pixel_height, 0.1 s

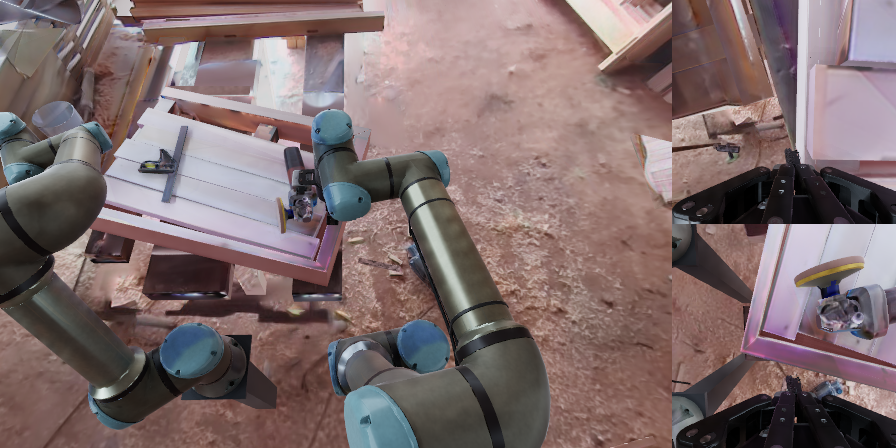R 2 811 482, 1 100 0, 2 0 100, 1. L -759 959 624, 0 100 0, 96 0 -28, 0. Camera 1048, 1 87 50, 100 -1 0

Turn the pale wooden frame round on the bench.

R318240200501512500499 L080201089500500500501
